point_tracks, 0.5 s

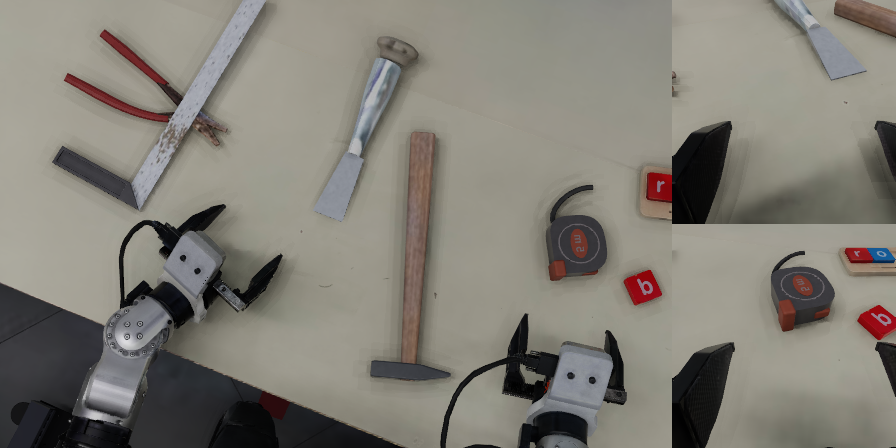R 242 113 876, 21 -75 63, 98 19 -10, 82. L -102 14 944, 64 -60 48, 73 66 -15, 82. Camera 941, 0 -26 -96
0: (561.8, 436.5, 0.801)
1: (517.7, 322.3, 0.881)
2: (615.7, 342.2, 0.871)
10: (167.9, 305.4, 0.886)
11: (278.9, 266.9, 0.936)
12: (213.7, 206.7, 0.951)

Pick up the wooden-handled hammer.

0: (532.2, 375.1, 0.778)
1: (482.0, 281.6, 0.874)
2: (571.0, 295.7, 0.869)
